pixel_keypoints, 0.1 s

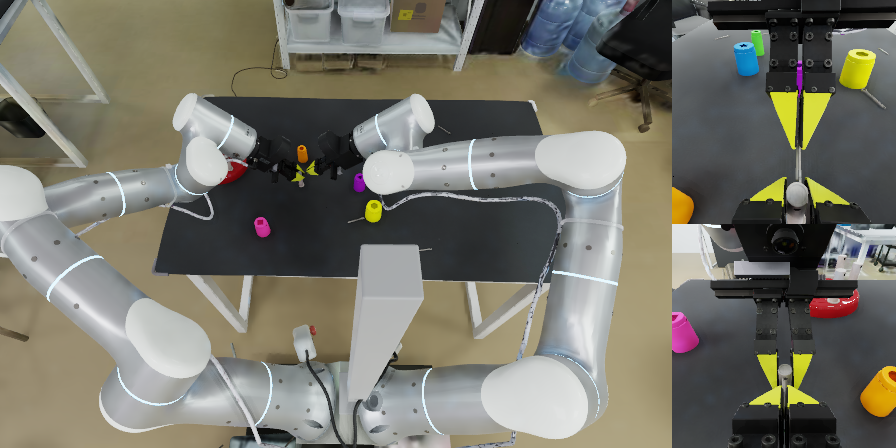R -70 -156 1125, -77 31 56, 2 -86 50, 2. L -111 -146 1146, 72 35 60, -1 86 -50, 13. Camera 969, -1 -50 -87

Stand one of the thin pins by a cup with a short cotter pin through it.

R507396500475424502476419498 L431401500463431503464424497
